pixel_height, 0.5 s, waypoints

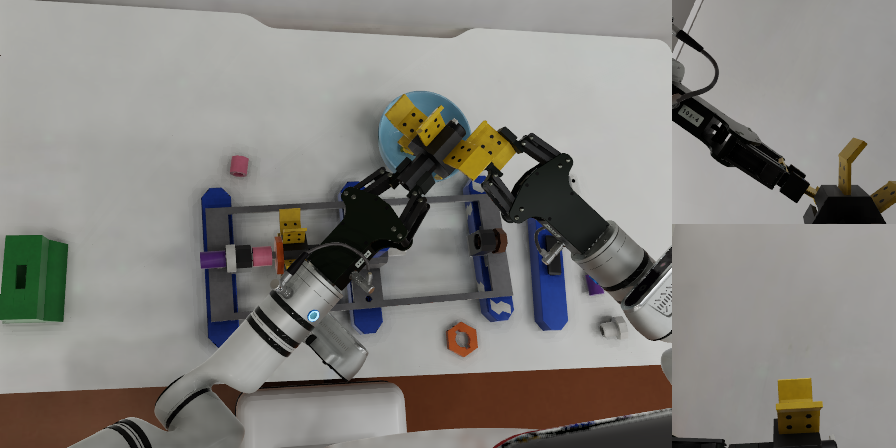R 264 543 215, -77 -9 64, 64 -25 73, 30. L 176 562 187, 65 -22 73, -57 49 66, 22. Camera 892, 16 96 23, 99 -17 0

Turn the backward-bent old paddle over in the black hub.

R497156350500500503494 L413179331500500500478
